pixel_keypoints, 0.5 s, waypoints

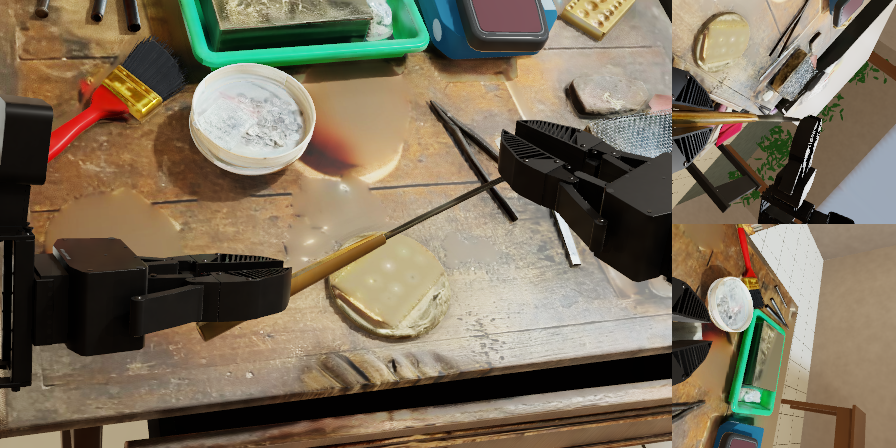R 138 -58 748, -65 -44 62, 76 -40 52, 14. L -46 41 695, 89 -3 45, 44 25 -86, 14. Camera 730, 20 -57 -80

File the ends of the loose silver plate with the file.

R820488500671396502696375498 L287583508462575516450562498
